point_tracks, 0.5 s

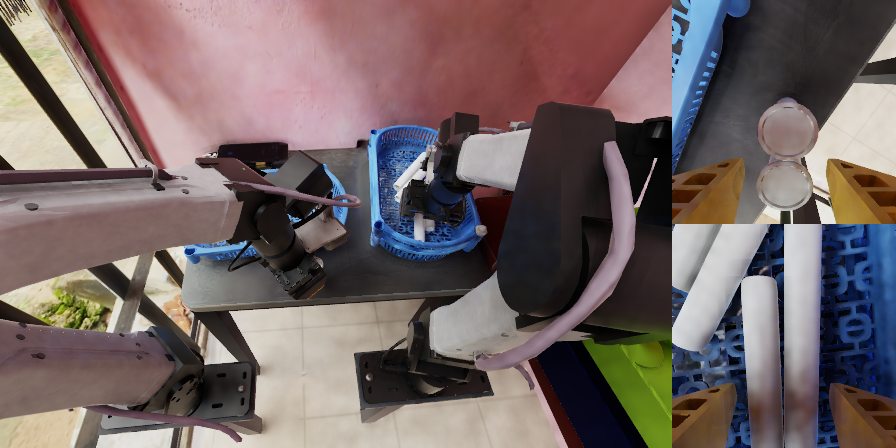R 186 -24 635, 2 25 97, 99 15 -5, 57. L -61 83 525, 16 47 87, 61 65 -46, 50. Camera 494, 5 -60 -80
0: (443.6, 192.7, 0.519)
1: (406.3, 210.0, 0.637)
2: (443.4, 215.5, 0.633)
10: (278.2, 243.0, 0.421)
11: (312.2, 286.7, 0.509)
12: (289.7, 257.7, 0.541)

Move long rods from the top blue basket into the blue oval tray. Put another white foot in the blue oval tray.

0: (443.1, 193.9, 0.520)
1: (405.7, 211.5, 0.638)
2: (443.3, 216.9, 0.634)
10: (277.3, 244.5, 0.421)
11: (310.5, 288.3, 0.510)
12: (288.0, 259.4, 0.541)
